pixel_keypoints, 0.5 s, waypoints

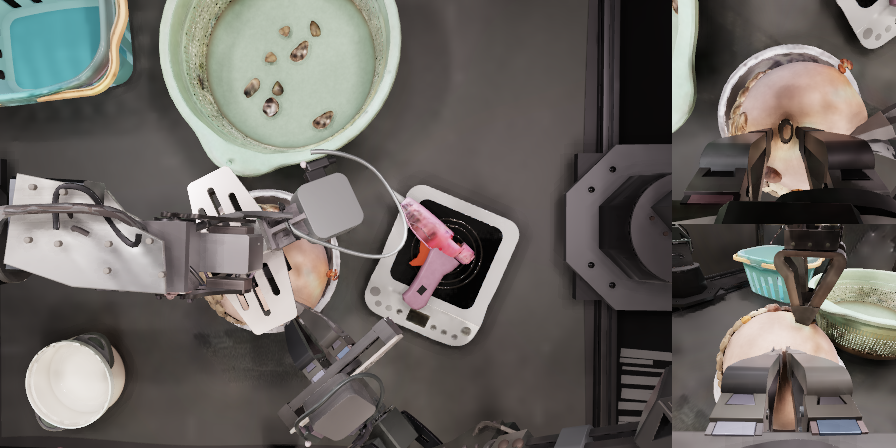R -53 88 561, -65 -72 25, 73 -68 -8, 2. L -78 25 551, 13 1 99, 44 90 -7, 17. Camera 689, -8 3 -100

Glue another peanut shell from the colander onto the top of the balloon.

R524748501447626501458611501 L366428419415469439401426438
